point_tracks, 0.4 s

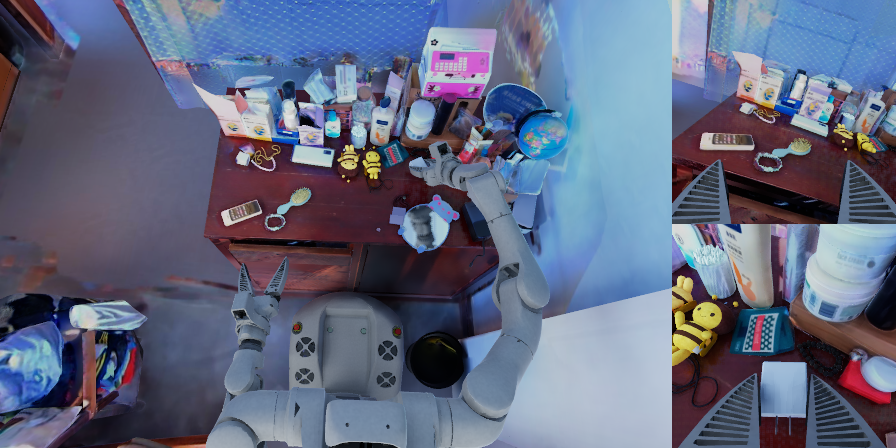R 286 -200 1412, -28 -24 93, 89 -42 16, 50. L -202 115 1175, 3 -76 65, 96 -16 -23, 119. Camera 1323, 0 -34 -94
0: (436.9, 170.0, 1.300)
1: (410.5, 169.9, 1.406)
2: (428.1, 161.7, 1.417)
10: (258.6, 301.4, 1.097)
11: (287.9, 261.0, 1.159)
12: (243.0, 267.5, 1.191)

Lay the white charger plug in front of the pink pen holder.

0: (439.8, 172.3, 1.295)
1: (414.0, 170.7, 1.402)
2: (430.8, 163.7, 1.412)
